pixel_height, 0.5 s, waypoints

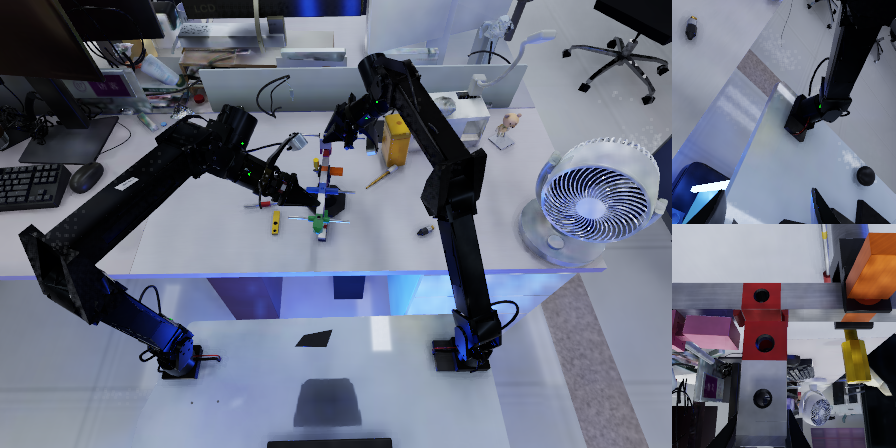R -30 637 663, -73 69 4, -8 -2 -100, 20. L -54 561 413, 85 50 -15, 30 -71 -64, 41. Camera 835, -1 84 54, 100 1 0

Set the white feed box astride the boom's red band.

R327138195499500500480 L311202274500500500501
